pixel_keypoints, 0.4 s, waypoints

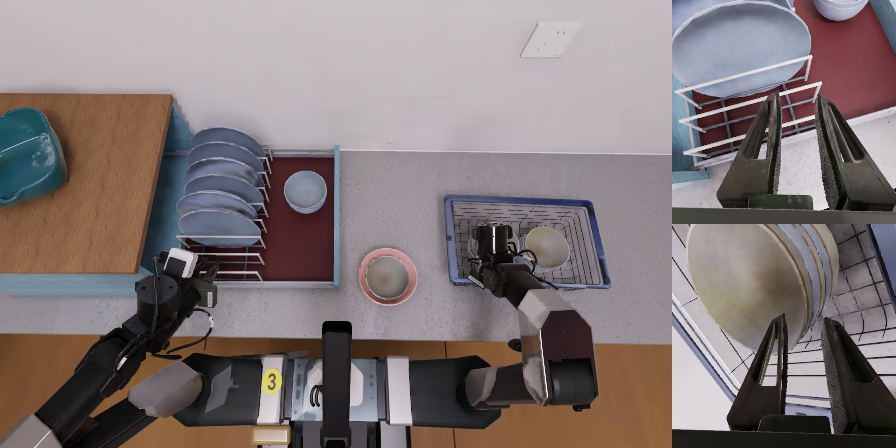R 364 87 940, 30 -5 95, -53 83 21, 19. L -255 84 780, 25 -53 81, 95 28 -11, 19. Camera 1025, 1 -38 -92

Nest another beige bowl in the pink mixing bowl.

R652569517653547514645563514 L338625500383568500363557501
